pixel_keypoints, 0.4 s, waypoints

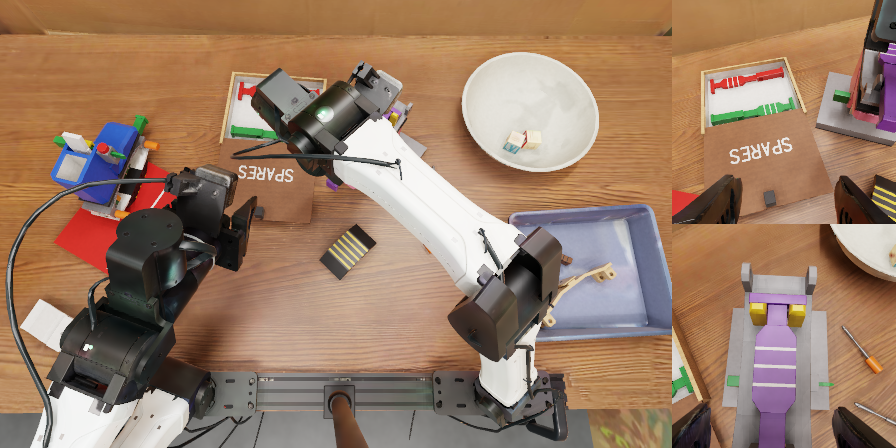R 43 -140 662, 34 -29 89, 82 55 -13, 59. L -137 -34 580, 29 -63 72, 94 32 -9, 41. Camera 816, 1 -30 -95

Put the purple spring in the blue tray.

R505374506508340505552383505 L353554500423474500378451500
